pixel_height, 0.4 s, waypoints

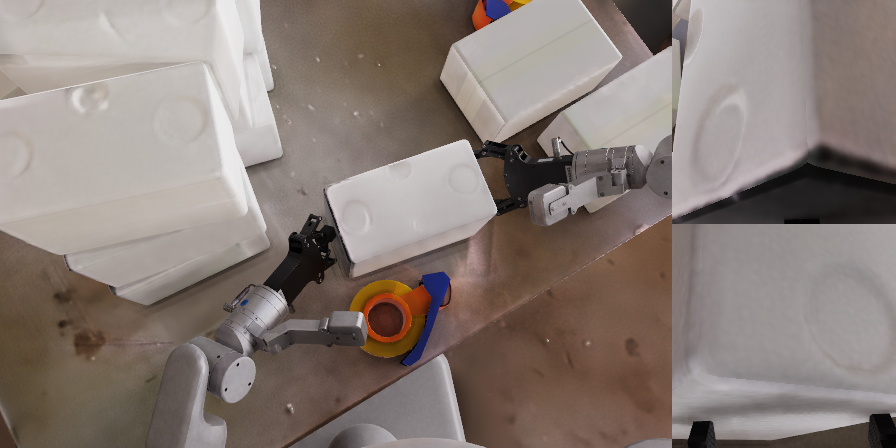R 220 891 271, -80 59 10, -29 -53 80, 71. L -11 890 189, 55 37 75, 25 79 -57, 0. Camera 997, 0 98 22, 100 0 0

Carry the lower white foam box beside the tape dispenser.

R495174111499502500500 L317240108498500500500
